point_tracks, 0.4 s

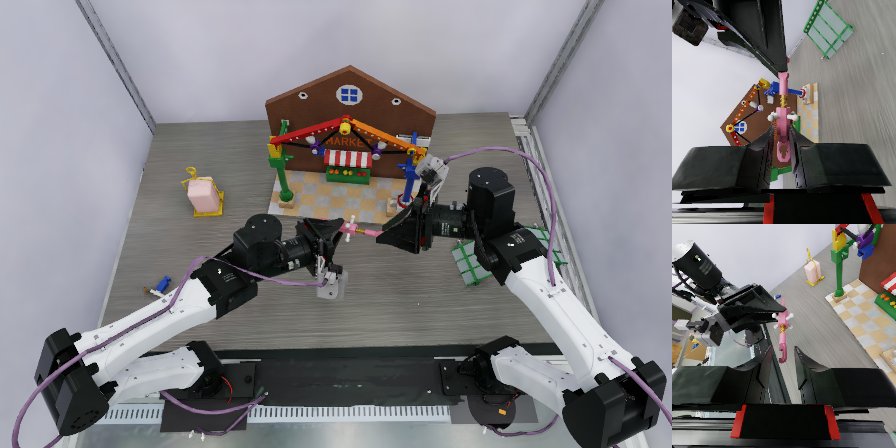R 93 14 784, -94 -11 33, 34 -49 81, 33. L 7 9 809, 88 -25 40, -1 84 54, 20. Camera 966, -2 -50 -87
0: (451.2, 238.9, 0.744)
1: (381.9, 238.7, 0.762)
2: (388.8, 224.5, 0.805)
10: (281.6, 244.9, 0.761)
11: (339.4, 236.9, 0.820)
12: (339.6, 219.7, 0.798)

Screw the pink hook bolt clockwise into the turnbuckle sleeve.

0: (450.9, 239.4, 0.743)
1: (383.9, 234.4, 0.775)
2: (386.6, 229.1, 0.791)
10: (281.6, 244.8, 0.761)
11: (339.5, 232.7, 0.814)
12: (339.6, 224.1, 0.804)
